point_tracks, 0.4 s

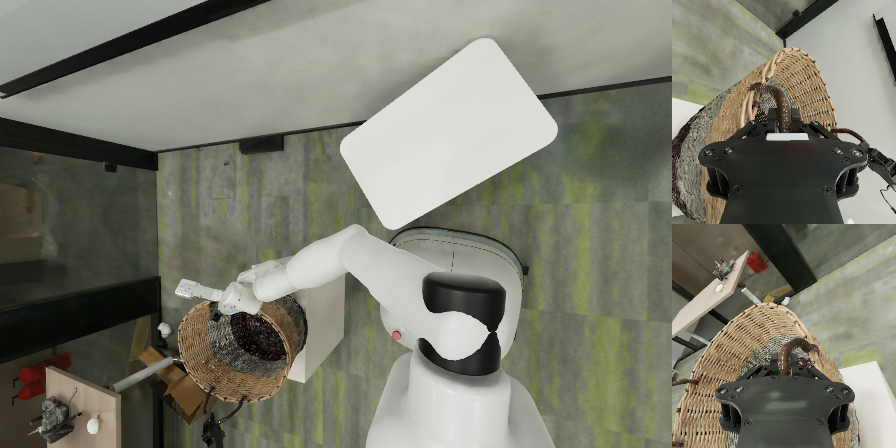R -393 275 873, -62 32 72, 20 -82 54, 12. L -402 616 858, -50 -58 65, -22 -64 -74, 12. Camera 1035, -37 2 -93
0: (226.8, 305.2, 0.787)
1: (212.6, 313.9, 0.865)
2: (217.0, 304.1, 0.882)
10: (218.0, 460.6, 0.780)
11: (206.9, 417.0, 0.846)
12: (212.6, 418.1, 0.870)

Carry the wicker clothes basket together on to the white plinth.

0: (225.8, 306.2, 0.784)
1: (212.2, 313.2, 0.864)
2: (214.9, 307.1, 0.875)
10: (218.3, 460.9, 0.781)
11: (208.3, 417.5, 0.852)
12: (211.8, 418.2, 0.866)
